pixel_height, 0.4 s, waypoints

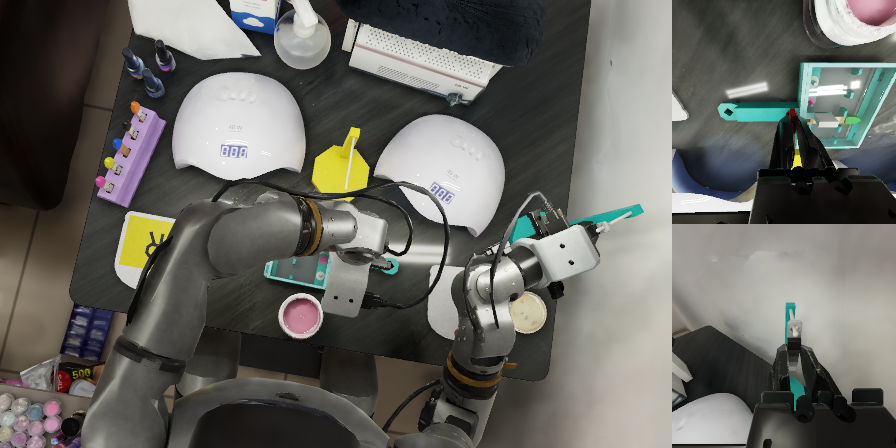R 392 669 82, 89 21 41, 42 -1 -91, 13. L 101 820 64, -1 100 -4, -98 0 19, 6. Camera 859, 11 99 13, 99 -11 0

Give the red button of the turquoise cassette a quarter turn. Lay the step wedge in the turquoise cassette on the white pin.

R588233189500500500495 L343253037500499500514
